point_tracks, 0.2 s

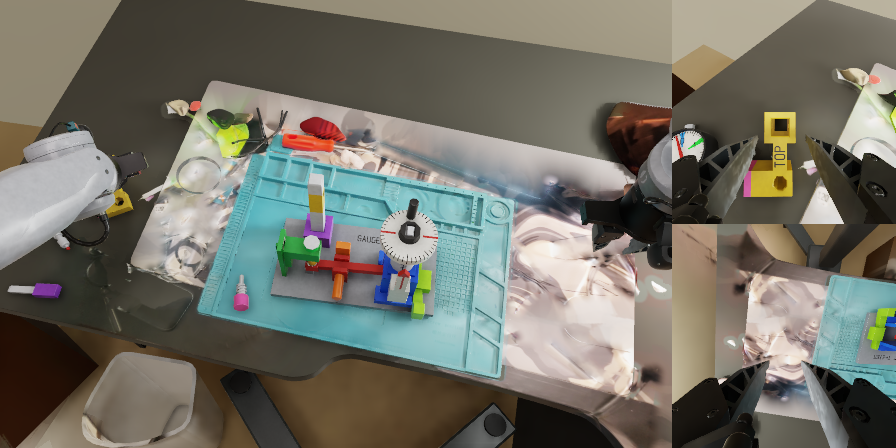R 360 31 690, 0 46 89, -100 -8 5, 37. L -377 -78 887, -24 -9 97, 92 -35 20, 56. Camera 790, 0 -48 -88
0: (662.5, 202.6, 0.583)
1: (634.4, 249.9, 0.688)
2: (590.2, 246.2, 0.691)
10: (97.1, 177.9, 0.772)
11: (133.3, 170.0, 0.895)
12: (88.2, 185.1, 0.880)

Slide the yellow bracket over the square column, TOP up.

0: (662.3, 202.8, 0.583)
1: (634.7, 250.1, 0.688)
2: (589.6, 246.3, 0.691)
10: (97.4, 176.5, 0.786)
11: (134.0, 168.9, 0.910)
12: (89.4, 183.7, 0.896)
